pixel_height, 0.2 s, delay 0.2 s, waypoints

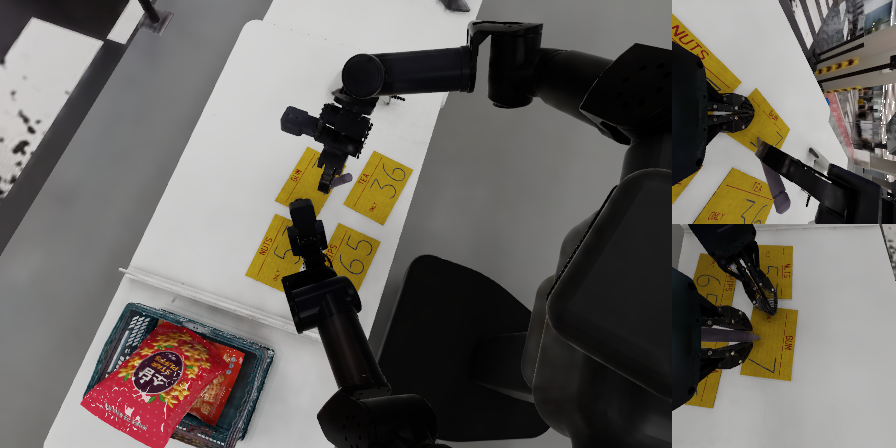R -19 996 390, -15 98 -13, 35 18 92, 21. L -87 1023 339, -19 61 77, 97 1 24, 0. Camera 1044, 0 96 27, 100 0 0

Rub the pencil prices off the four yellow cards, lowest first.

R335183049501500500479 L301208016498500499500
